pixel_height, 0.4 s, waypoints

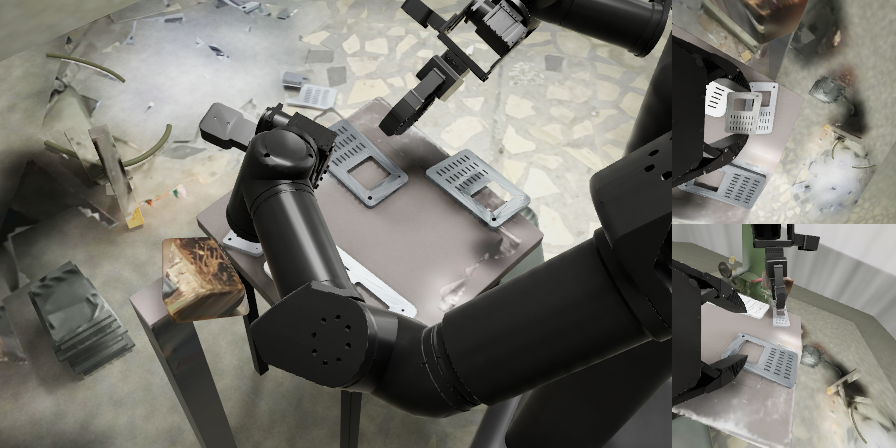R 87 775 773, -68 64 -37, 26 68 69, 74. L -97 815 647, -19 94 26, 43 -16 89, 73. Camera 873, 0 80 60, 100 0 0

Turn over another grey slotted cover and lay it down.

R383132080499511476501 L260213037482504505489
